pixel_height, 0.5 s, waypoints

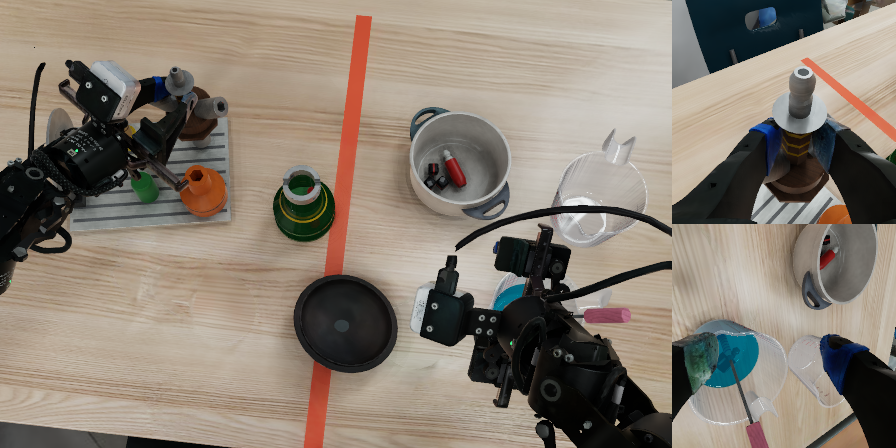R 151 762 187, -12 82 56, 18 -53 83, 63. L -158 759 392, 62 29 72, 76 0 -65, 19. Camera 897, 0 95 31, 100 0 0

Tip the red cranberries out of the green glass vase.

R436257123494506542501 L182091138500500500484
